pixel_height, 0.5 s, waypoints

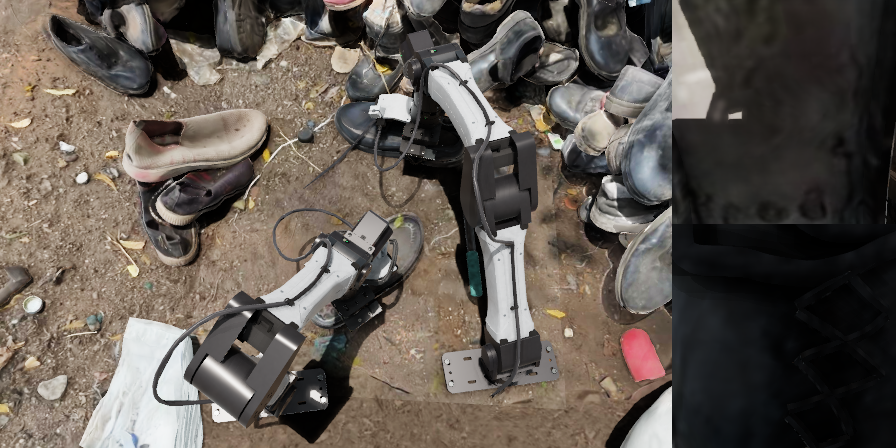R 165 1042 542, 1 100 -3, 23 3 97, 98. L 10 1050 229, 1 100 1, 57 0 -82, 98. Camera 1063, 0 94 33, 100 0 0

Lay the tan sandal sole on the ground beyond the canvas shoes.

R420140016501501500500 L340296010498500502500
